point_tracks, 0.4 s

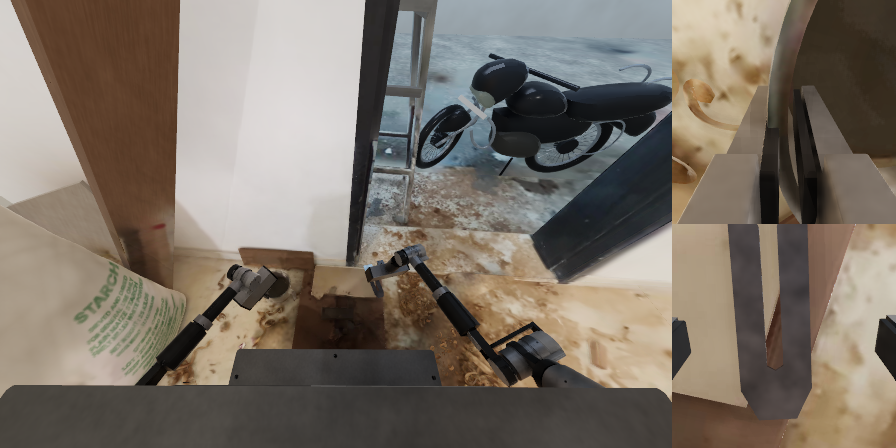R 192 235 1007, -6 42 90, 97 -19 15, 63. L -286 302 958, 9 52 85, 61 -71 36, 4. Base. Camera 1020, 0 -63 -77
0: (386.6, 270.9, 0.899)
1: (370.5, 279.4, 1.001)
2: (388.3, 275.3, 1.013)
10: (256.7, 288.0, 0.856)
11: (269.9, 293.7, 0.963)
12: (265.8, 298.4, 0.954)
base: (0.000, 0.000, 0.000)

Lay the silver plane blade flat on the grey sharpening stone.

0: (386.6, 270.9, 0.898)
1: (370.6, 279.4, 1.001)
2: (388.3, 275.3, 1.013)
10: (257.1, 288.3, 0.853)
11: (270.0, 294.7, 0.958)
12: (266.5, 298.6, 0.950)
